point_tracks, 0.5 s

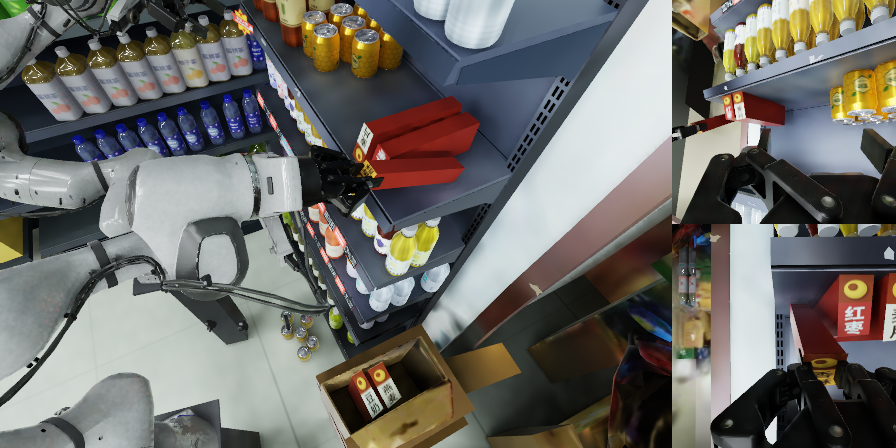R 56 -80 572, 83 -15 53, -44 -76 47, 26. L -245 -412 716, 84 43 35, 20 -83 53, 88. Camera 545, 0 -53 -85
0: (305.9, 181.7, 0.508)
1: (377.1, 185.4, 0.561)
2: (363.5, 165.9, 0.583)
10: (157.2, -15.4, 0.675)
11: (226.2, 10.2, 0.745)
12: (205.9, 37.8, 0.688)

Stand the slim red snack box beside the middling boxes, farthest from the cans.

0: (331.5, 194.8, 0.570)
1: (391.3, 189.0, 0.625)
2: (385.6, 181.1, 0.634)
10: (157.0, -15.4, 0.674)
11: (226.0, 10.2, 0.744)
12: (205.8, 37.7, 0.687)
